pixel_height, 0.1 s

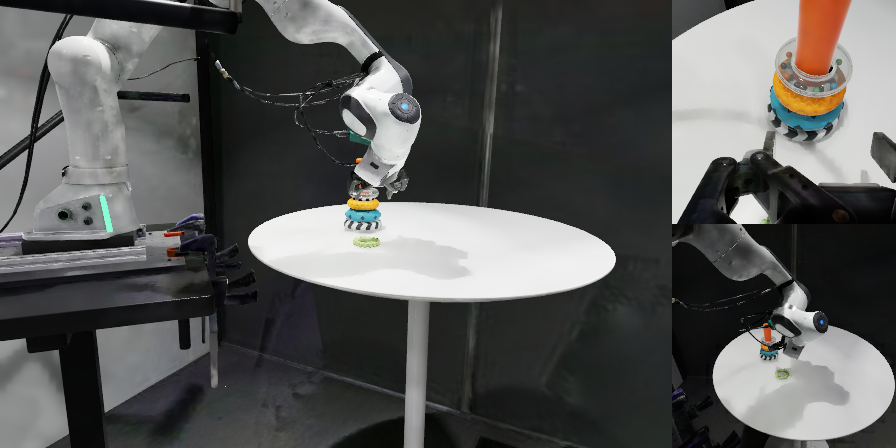R 94 239 1325, -13 65 74, 98 -1 18, 81. Camera 345, 0 23 97, 100 0 0

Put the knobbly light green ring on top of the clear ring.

R369207087496498501501
